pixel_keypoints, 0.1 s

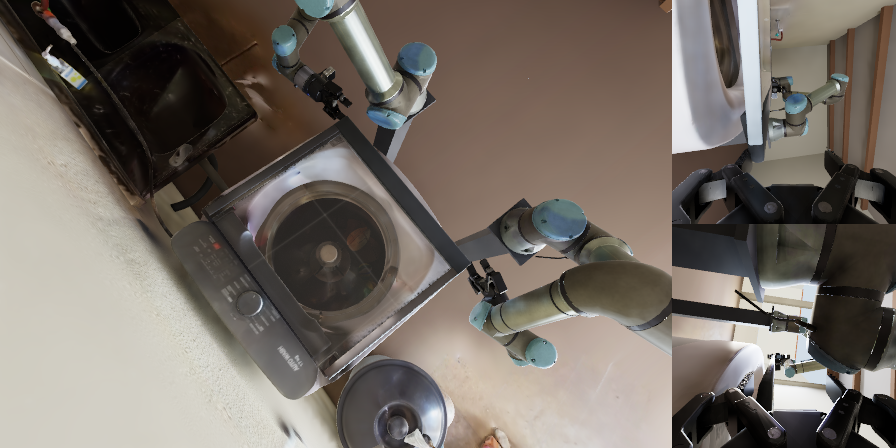R 43 -362 1231, 75 65 -16, 5 -29 -96, 88. L 422 112 1136, -43 -90 12, 13 -19 -97, 88. Camera 1806, 0 -18 -98

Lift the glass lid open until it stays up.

R488307498514353498516325498
